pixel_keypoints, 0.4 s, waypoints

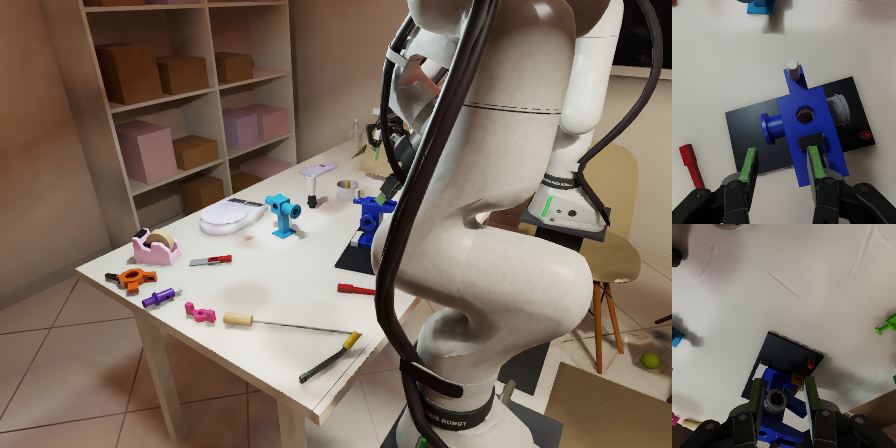R 143 -202 1302, -18 95 25, 98 14 16, 34. L 128 -70 1107, -48 65 59, 54 -31 78, 41. Camera 642, -1 -88 -48

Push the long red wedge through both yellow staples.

R534358550522413556535414558 L574411462559464466542471465
